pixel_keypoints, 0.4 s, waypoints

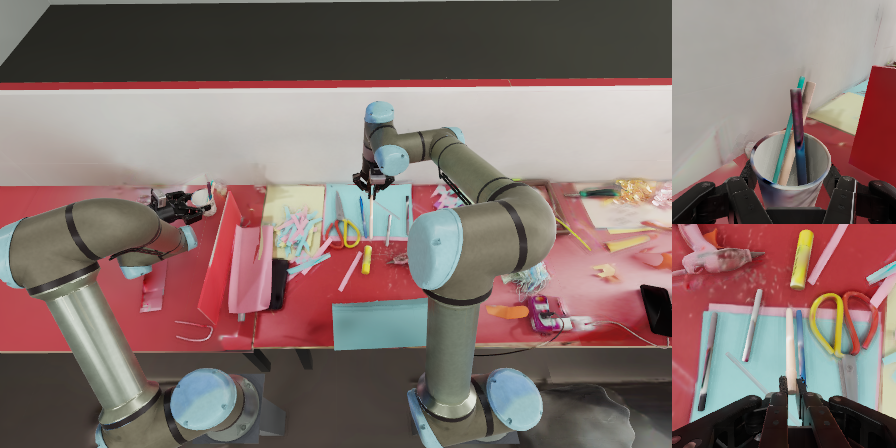R 115 -96 1151, 0 61 79, -100 2 -1, 11. L -452 -77 1213, 67 -32 67, 68 62 -39, 67. Camera 1041, -1 -53 -85

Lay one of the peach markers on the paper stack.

R536418539537457536531457536 L334482500372473507365460494
